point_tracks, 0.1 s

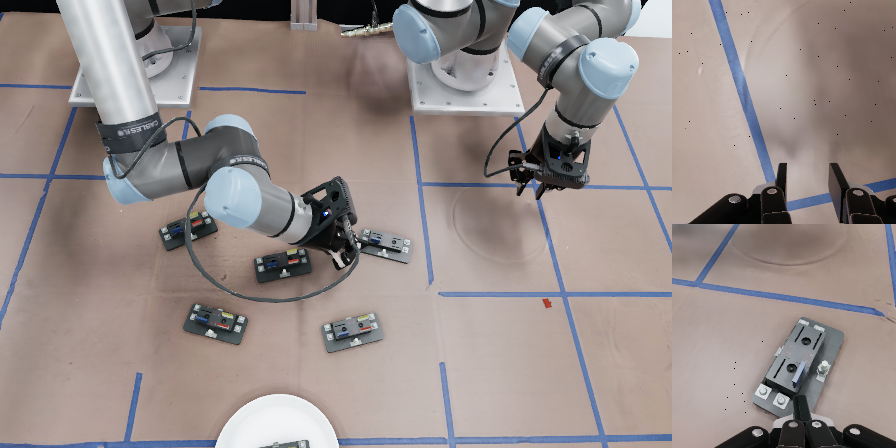R 44 37 881, 62 25 74, 23 85 -47, 0. L 375 -64 935, -2 52 85, -97 -23 11, 32. Camera 798, 6 -50 -86
0: (317.5, 228.4, 0.792)
1: (358.9, 239.4, 0.886)
2: (361.6, 249.0, 0.877)
10: (555.1, 150.4, 0.833)
11: (516.2, 187.9, 0.938)
12: (543.4, 193.8, 0.932)

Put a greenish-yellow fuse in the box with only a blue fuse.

0: (317.5, 228.3, 0.792)
1: (358.9, 239.2, 0.886)
2: (361.7, 248.9, 0.876)
10: (568.2, 134.8, 0.868)
11: (528.8, 175.9, 0.968)
12: (552.4, 172.4, 0.975)
